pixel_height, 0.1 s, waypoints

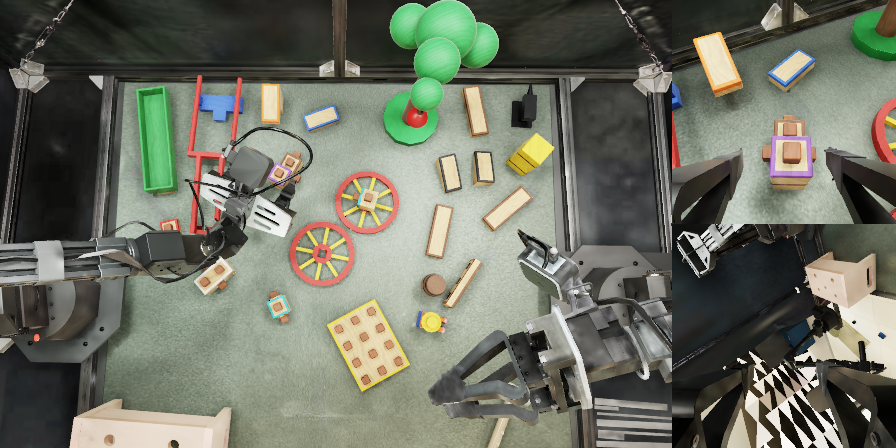R 97 430 -92, -90 31 -29, 41 82 -40, 50. L -110 786 199, 36 65 67, 89 -1 -46, 56. Camera 861, 0 99 15, 100 0 0

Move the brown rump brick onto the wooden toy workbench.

R450401432500500500499 L276180048501503501501
